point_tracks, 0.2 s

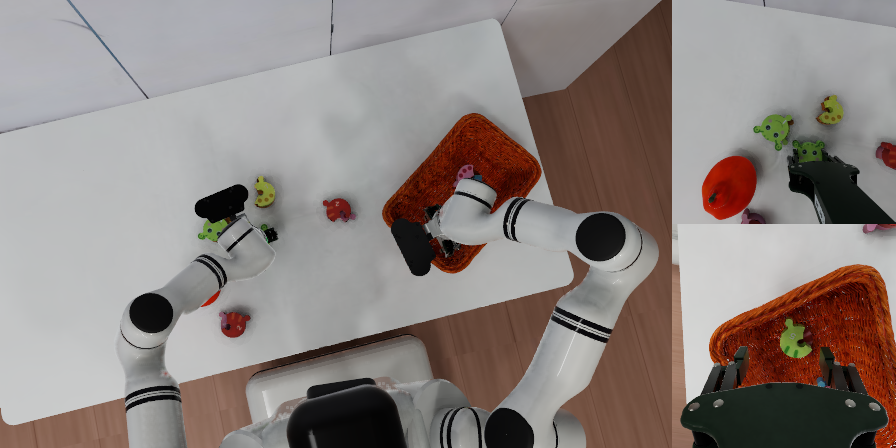R 191 16 1289, 1 13 99, -42 -90 12, 62. L -162 35 1399, -5 1 100, 93 -37 5, 49. Camera 1417, 0 -13 -99
0: (447.2, 224.6, 1.170)
1: (446.8, 252.3, 1.285)
2: (427.8, 213.1, 1.294)
10: (252.6, 242.0, 1.279)
11: (272.6, 234.8, 1.401)
12: (240.9, 247.4, 1.397)

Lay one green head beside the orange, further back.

0: (447.3, 224.6, 1.170)
1: (447.0, 252.6, 1.284)
2: (427.8, 212.7, 1.294)
10: (253.2, 243.9, 1.287)
11: (270.9, 237.8, 1.408)
12: (243.3, 248.7, 1.405)
